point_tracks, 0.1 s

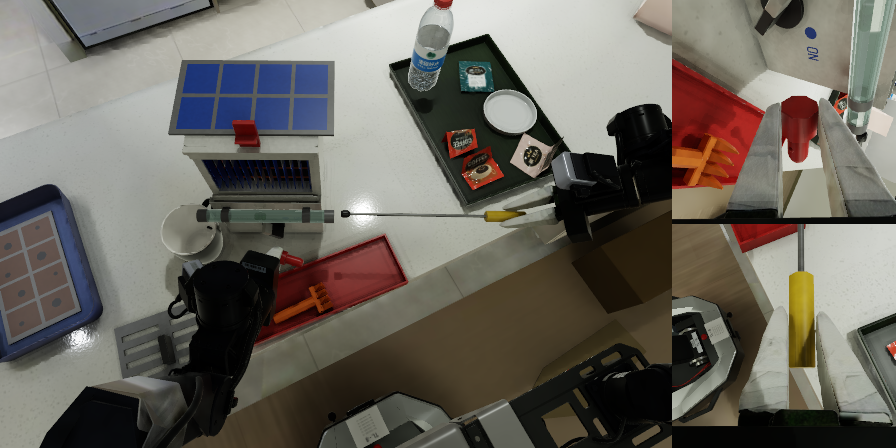R 265 -13 639, -80 22 56, 1 -93 38, 16. L -91 54 633, 22 -52 83, 15 -82 -55, 21. Camera 717, 0 -38 -93
0: (600.6, 195.4, 0.572)
1: (511.5, 226.3, 0.632)
2: (508.2, 204.8, 0.646)
10: (243.6, 315.5, 0.534)
11: (276.5, 249.4, 0.622)
12: (274.6, 270.2, 0.644)

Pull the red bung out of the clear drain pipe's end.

0: (599.9, 196.1, 0.572)
1: (510.3, 222.4, 0.636)
2: (508.4, 210.4, 0.643)
10: (251.3, 320.5, 0.538)
11: (283.7, 257.7, 0.629)
12: (282.2, 271.4, 0.645)
